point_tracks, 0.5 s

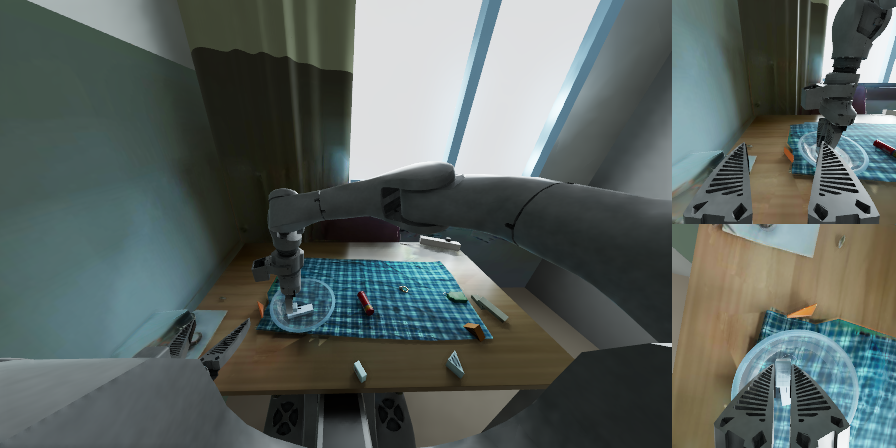R -155 278 637, -9 86 51, -19 -52 84, 25. L -277 241 452, -3 -23 97, 100 -1 2, 118. Base. Camera 586, 1 -89 -45
0: (288.7, 281.4, 0.576)
1: (289.8, 312.4, 0.618)
2: (290.0, 300.6, 0.656)
10: (181.4, 375.2, 0.335)
11: (249.3, 324.1, 0.454)
12: (190.5, 325.3, 0.450)
base: (0.000, 0.000, 0.000)

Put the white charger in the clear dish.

0: (288.8, 283.3, 0.581)
1: (289.9, 313.3, 0.625)
2: (290.1, 302.7, 0.659)
10: (181.4, 375.4, 0.335)
11: (249.3, 324.2, 0.454)
12: (190.5, 325.4, 0.450)
